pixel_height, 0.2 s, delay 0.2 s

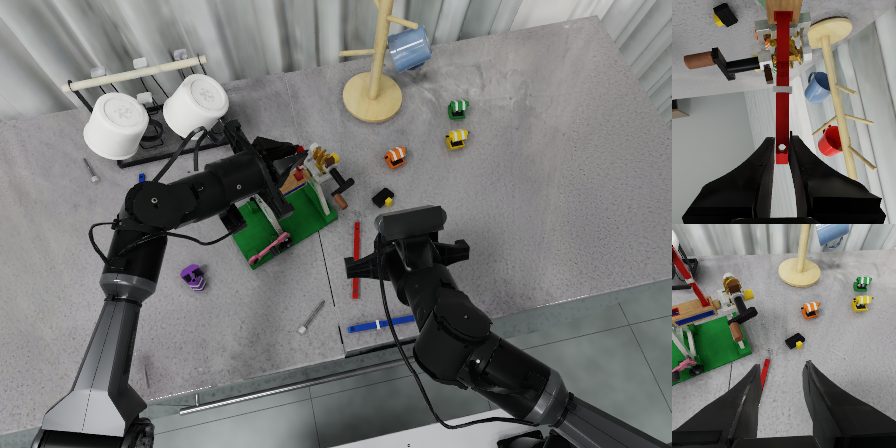R 80 566 237, -15 59 79, 98 1 18, 32. L -65 537 344, 72 37 59, -56 -20 80, 10. Camera 759, -1 92 40, 100 1 0

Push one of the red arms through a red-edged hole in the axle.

R395229193500500500501 L296159206499500501490
